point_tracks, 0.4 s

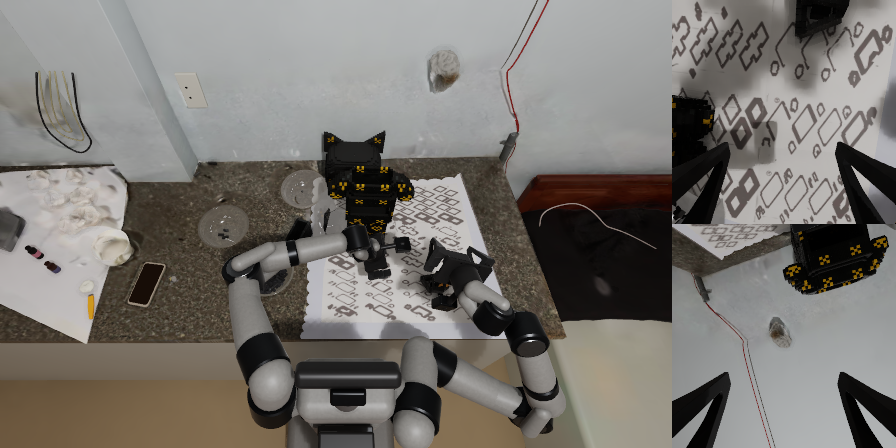R 258 52 817, -1 -59 81, -96 -22 -18, 89. L 142 121 1131, 38 41 83, 11 87 -49, 89. Camera 1140, 0 -54 -84
0: (468.0, 286.2, 0.720)
1: (473.3, 252.1, 0.827)
2: (429.4, 241.9, 0.808)
10: (370.0, 249.2, 1.032)
11: (385.0, 279.6, 1.104)
12: (378.8, 247.2, 1.157)

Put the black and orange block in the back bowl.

0: (467.9, 286.2, 0.721)
1: (473.5, 252.2, 0.827)
2: (429.1, 241.9, 0.808)
10: (391.6, 252.3, 1.031)
11: (407.7, 282.8, 1.098)
12: (400.7, 250.1, 1.154)
